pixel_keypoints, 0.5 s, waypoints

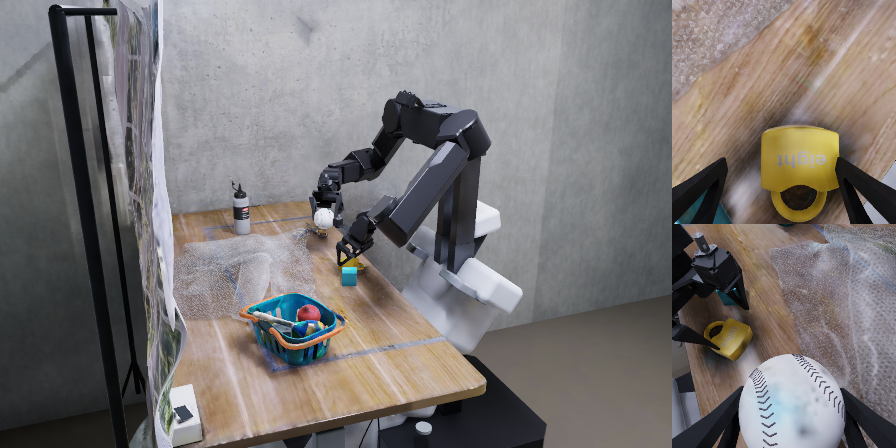R -41 -23 2066, -13 84 -52, -98 -5 16, 71. L 39 114 1966, -37 76 53, 56 -27 78, 86. Camera 824, 0 -94 -34

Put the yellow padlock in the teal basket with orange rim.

R493448500495491502482489498 L525515508520548510502565507
